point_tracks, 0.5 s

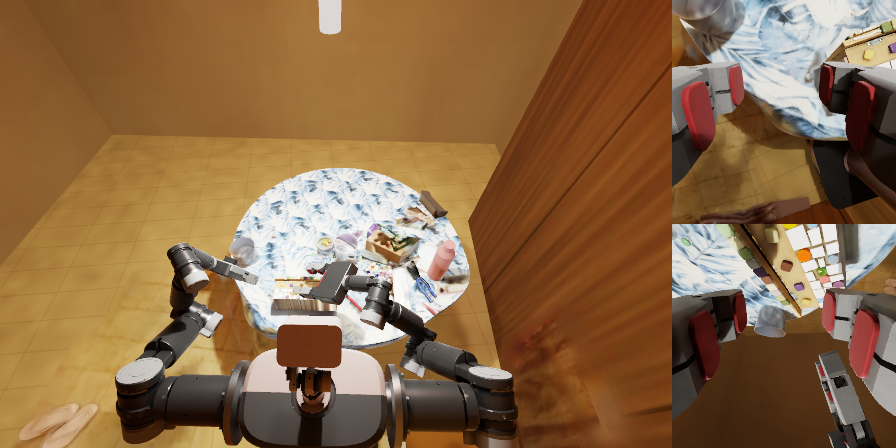R -127 219 1197, -62 11 78, -46 75 -48, 79. L -358 207 1200, 13 32 94, 93 29 -23, 79. Camera 1246, 0 -63 -77
0: (321.5, 281.1, 1.104)
1: (309.9, 269.5, 1.221)
2: (296.9, 290.8, 1.174)
10: (230.8, 271.5, 1.087)
11: (255.7, 281.0, 1.188)
12: (234.0, 272.6, 1.211)

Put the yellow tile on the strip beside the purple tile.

0: (328.6, 280.7, 1.101)
1: (316.8, 270.2, 1.219)
2: (304.0, 291.2, 1.171)
10: (230.8, 271.5, 1.087)
11: (255.6, 281.0, 1.188)
12: (234.0, 272.6, 1.211)
